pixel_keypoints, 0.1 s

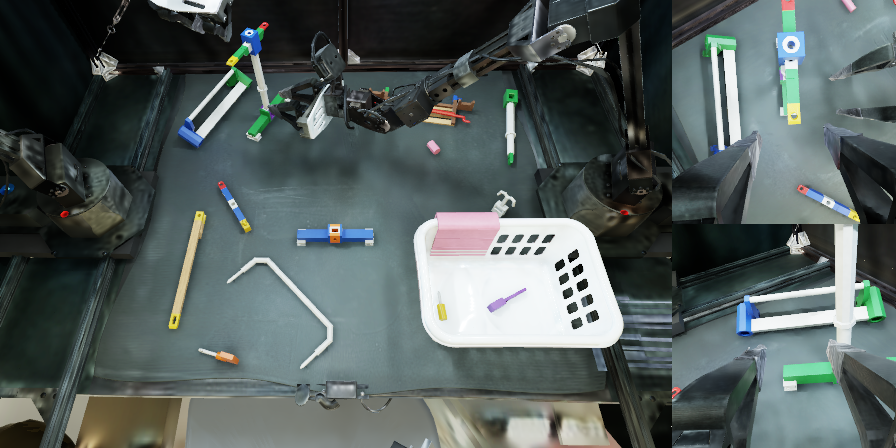R -112 -239 781, -92 -24 32, 39 -73 56, 39. L -199 -312 651, 24 3 97, 90 38 -23, 41. Camera 674, -2 -50 -87

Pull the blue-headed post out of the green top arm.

R504325509441319504457289503 L331148500393220501364207499
